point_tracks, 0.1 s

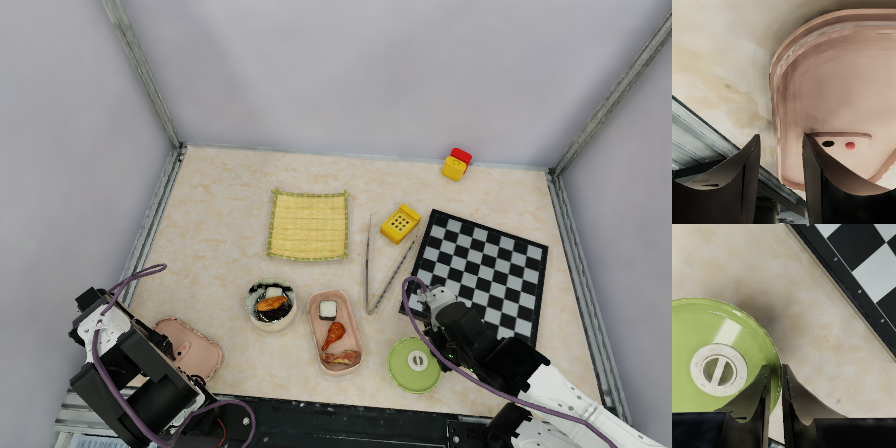R 213 265 854, -26 3 97, 90 -37 25, 7. L -383 308 888, -3 53 85, 50 -73 47, 31. Camera 943, 2 -53 -85
0: (467.9, 365.4, 0.738)
1: (430.4, 350.5, 0.850)
2: (440.9, 344.9, 0.857)
10: (142.9, 348.6, 0.785)
11: (171.7, 352.6, 0.899)
12: (155.5, 373.0, 0.876)

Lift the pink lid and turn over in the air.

0: (466.9, 364.2, 0.736)
1: (430.8, 349.0, 0.849)
2: (438.6, 344.9, 0.854)
10: (143.9, 349.5, 0.787)
11: (172.8, 354.3, 0.900)
12: (157.0, 374.2, 0.877)
